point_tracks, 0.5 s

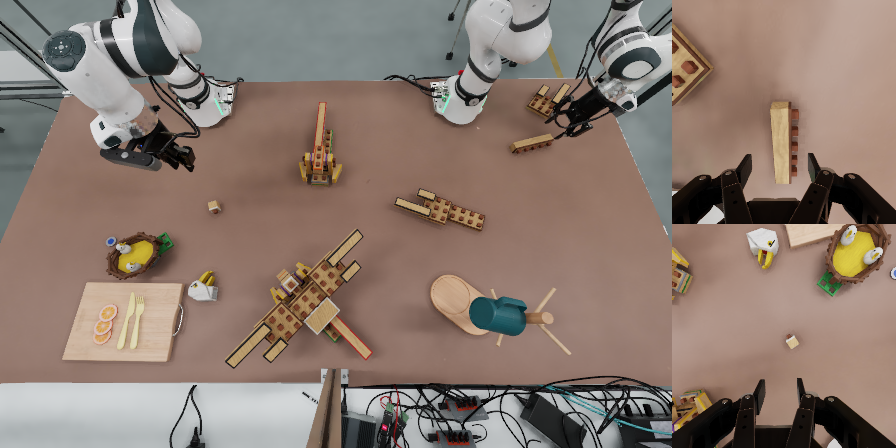R -431 -163 768, 2 34 94, -98 -19 9, 43. L 809 -351 1021, -29 37 88, 25 92 -30, 70. Camera 939, -2 -34 -94
0: (155.6, 139.2, 0.655)
1: (193.5, 168.0, 0.765)
2: (172.7, 164.1, 0.771)
10: (587.6, 106.1, 0.915)
11: (558.1, 140.1, 1.007)
12: (546.3, 120.3, 1.034)

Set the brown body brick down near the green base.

0: (155.7, 139.2, 0.655)
1: (193.5, 167.9, 0.765)
2: (172.8, 164.1, 0.771)
10: (589.0, 106.3, 0.920)
11: (561.6, 140.8, 1.011)
12: (549.0, 121.7, 1.041)
